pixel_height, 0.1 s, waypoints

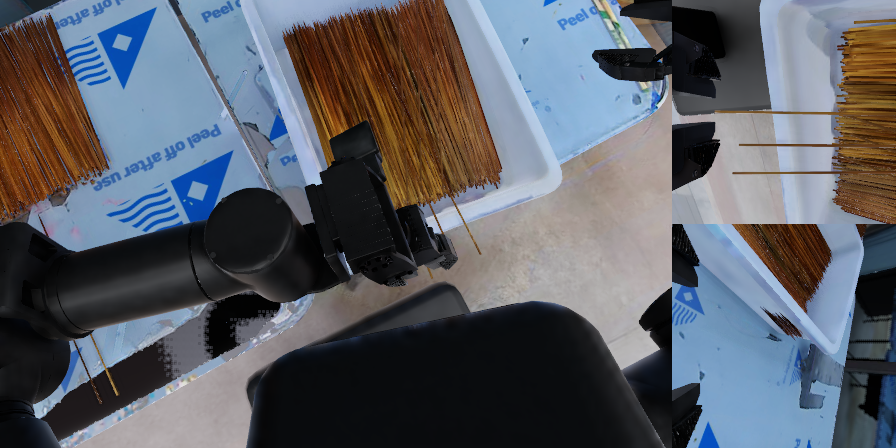R 412 636 431, -67 59 45, 58 4 82, 82. L 118 619 62, 39 91 -10, 88 -34 33, 23. Camera 823, 0 98 20, 100 0 0

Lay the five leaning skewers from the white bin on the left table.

L423267205501500500501
